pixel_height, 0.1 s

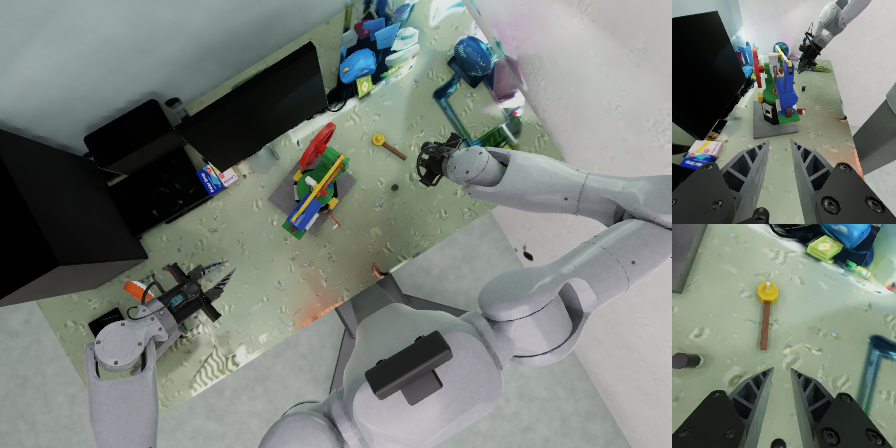R 232 1093 232, -30 89 35, 55 -14 82, 17. L -230 905 -56, 61 58 55, 67 -1 -74, 22. Camera 1154, 0 100 4, 100 0 0

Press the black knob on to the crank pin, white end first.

R410163065481490478499 L228269248500500500501
